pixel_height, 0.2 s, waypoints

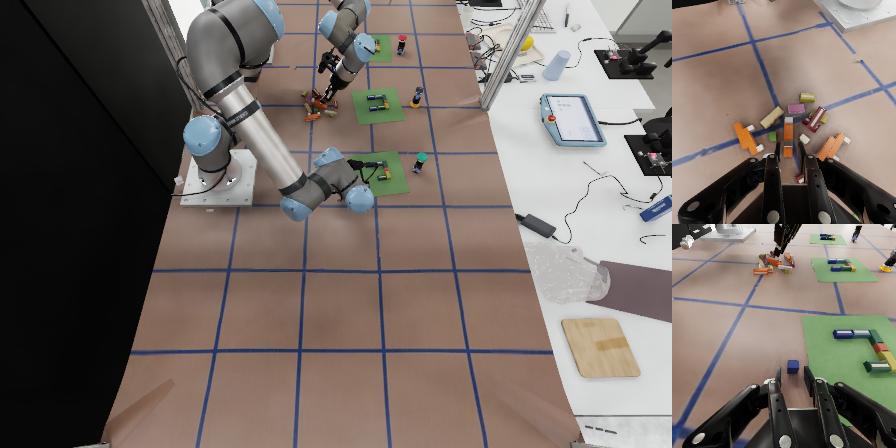R 37 1008 698, -10 72 69, 99 0 15, 36. L -45 983 1095, -47 86 19, 37 0 93, 27. Camera 1033, 0 88 47, 100 0 0

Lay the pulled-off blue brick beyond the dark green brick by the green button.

R346177054466500495501 L325095069500500499499
